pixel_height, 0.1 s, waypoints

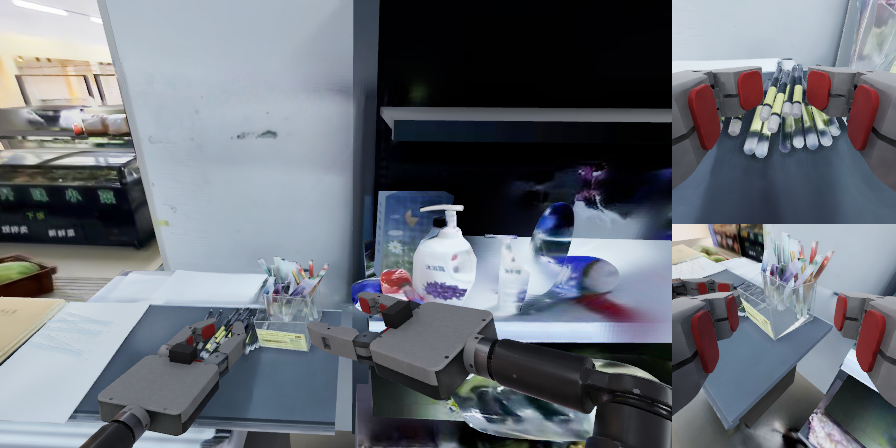R 9 405 474, -61 38 70, 76 0 65, 106. L -248 513 564, 16 22 96, 98 4 -18, 31. Base. Camera 546, 0 41 91, 100 0 0

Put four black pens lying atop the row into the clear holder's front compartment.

R341316142500500500500 L227328032500500500499 B499500500
